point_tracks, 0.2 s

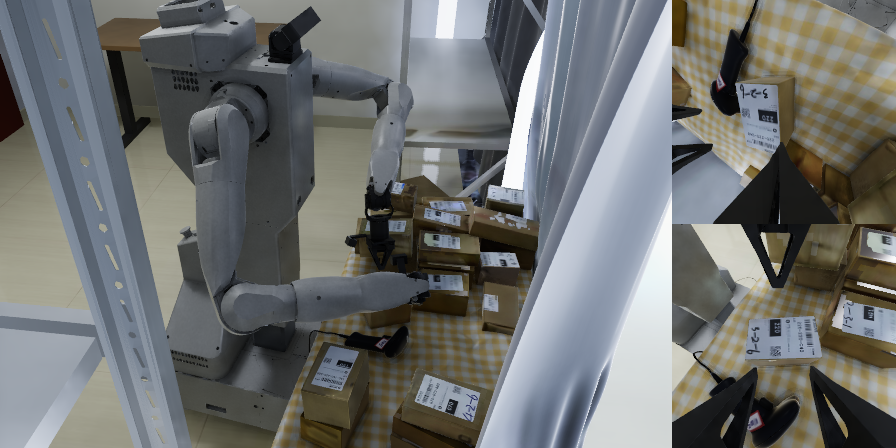R 172 201 1613, -14 20 97, 98 -11 17, 58. L 137 128 1719, 6 97 22, -19 -21 96, 0. Base. Camera 1225, 0 -83 -56
0: (407.5, 290.9, 1.497)
1: (383.1, 296.0, 1.607)
2: (409.3, 292.5, 1.620)
10: (379.4, 227.9, 1.692)
11: (380.3, 265.3, 1.729)
12: (382.0, 267.1, 1.709)
base: (0.000, 0.000, 0.000)

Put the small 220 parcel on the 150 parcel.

0: (407.4, 290.9, 1.497)
1: (382.8, 296.2, 1.606)
2: (409.5, 292.5, 1.620)
10: (379.8, 228.0, 1.693)
11: (380.7, 265.3, 1.729)
12: (382.5, 267.2, 1.710)
